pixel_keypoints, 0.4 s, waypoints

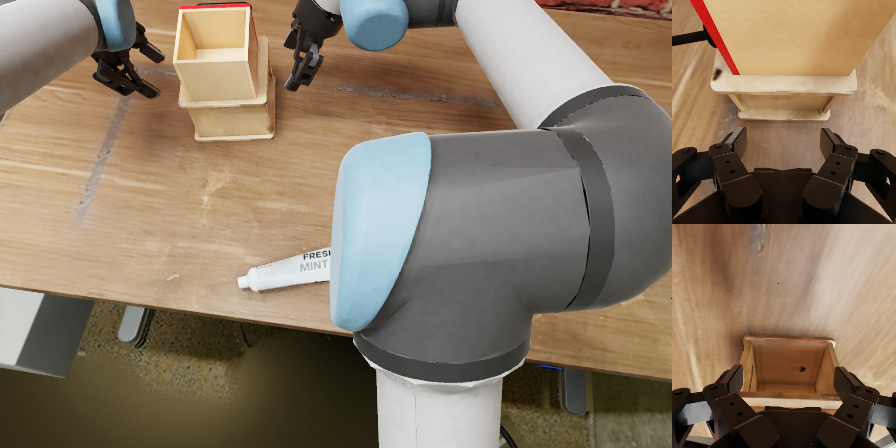R -77 -269 825, -45 39 80, 5 91 -41, 85. L -308 -254 823, 55 32 77, 5 91 -41, 68. Camera 745, -1 -42 -91

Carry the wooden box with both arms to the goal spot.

R482189505452233503452300505 L253210500317309499322245501
